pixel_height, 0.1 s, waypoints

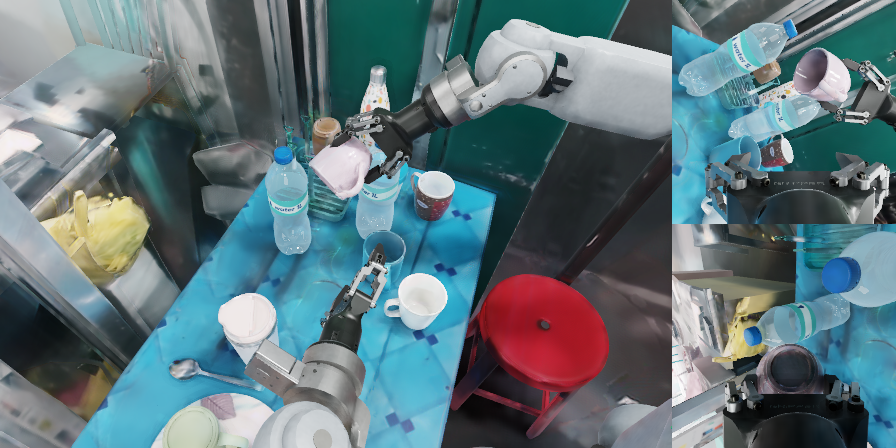R 9 491 515, -76 65 -1, 63 73 -26, 70. L 43 544 359, 24 27 93, 44 -89 14, 102. Camera 780, 0 78 63, 100 0 0

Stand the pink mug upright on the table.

R351199285486505521459 L354271261511497481499
